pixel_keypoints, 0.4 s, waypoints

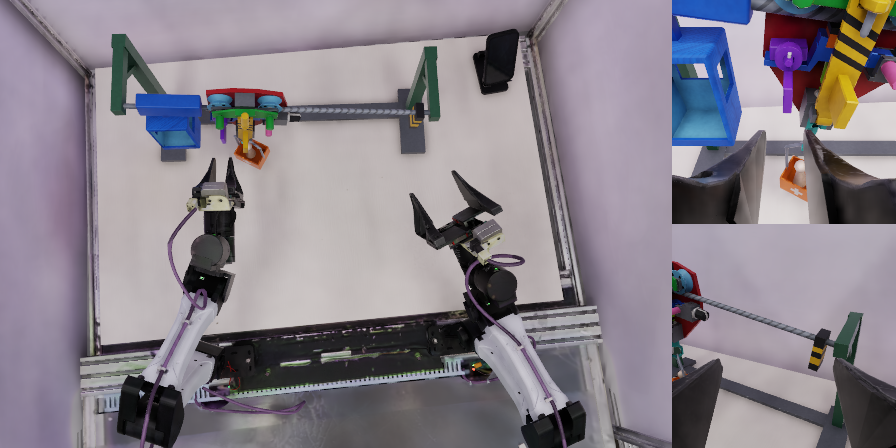R 185 -65 1061, -44 -86 -26, 87 -48 10, 86. L -225 -118 1129, -3 -100 5, 100 -3 1, 27. Camera 1391, 1 -19 -98

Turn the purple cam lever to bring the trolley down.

R624530499576467499622428498 L389482507398392507377393507
